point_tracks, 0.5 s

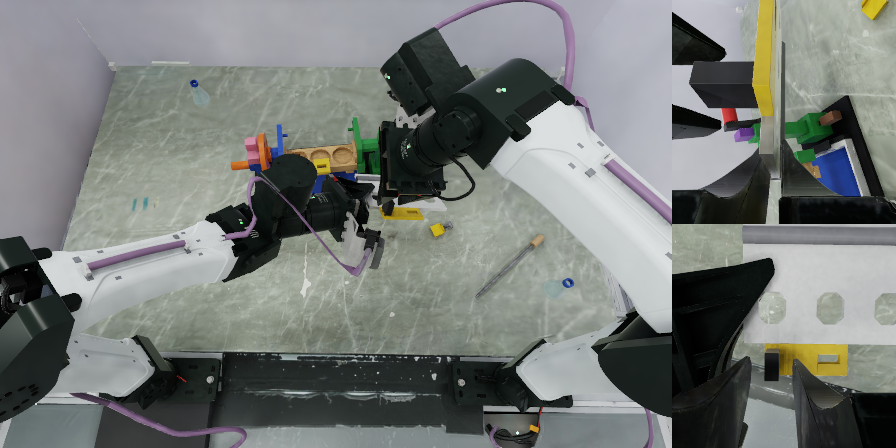R 83 -44 557, -25 11 96, 97 0 25, 30. L 57 -56 624, 88 -16 45, -17 78 60, 6. Camera 720, 0 -39 -92
0: (430.0, 176.9, 0.441)
1: (375.1, 194.8, 0.550)
2: (406.0, 195.5, 0.563)
10: (304.7, 200.1, 0.570)
11: (367.7, 197.2, 0.632)
12: (371.1, 184.3, 0.617)

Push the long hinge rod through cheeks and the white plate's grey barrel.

0: (494.1, 173.0, 0.418)
1: (427.3, 195.6, 0.529)
2: (459.4, 201.9, 0.538)
10: (304.2, 198.8, 0.567)
11: (368.2, 194.4, 0.627)
12: (370.7, 184.4, 0.615)
